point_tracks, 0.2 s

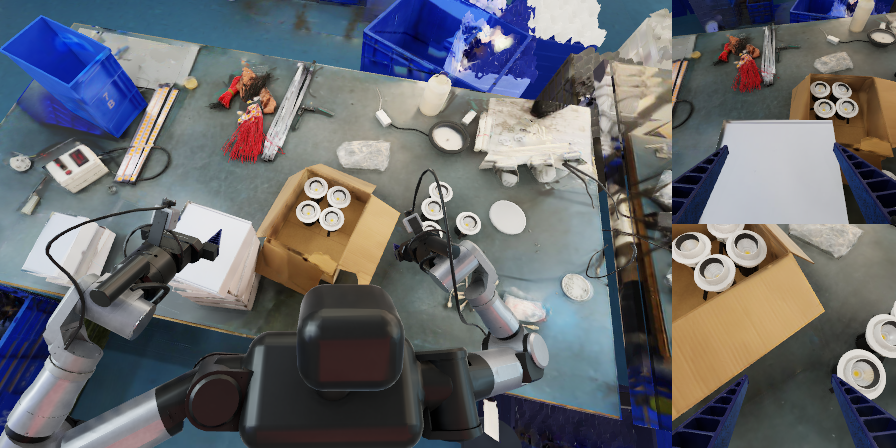R 219 47 1077, -27 -23 94, 88 -45 14, 78. L -325 4 816, 20 -51 84, 96 29 -5, 103. Camera 1213, 2 -39 -92
0: (425.8, 250.5, 0.965)
1: (392.6, 246.2, 1.070)
2: (419.4, 231.9, 1.084)
10: (167.8, 255.2, 0.715)
11: (223.0, 233.0, 0.813)
12: (174.3, 218.0, 0.819)

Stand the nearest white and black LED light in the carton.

0: (415.7, 251.6, 0.955)
1: (384.6, 252.7, 1.063)
2: (410.1, 235.8, 1.078)
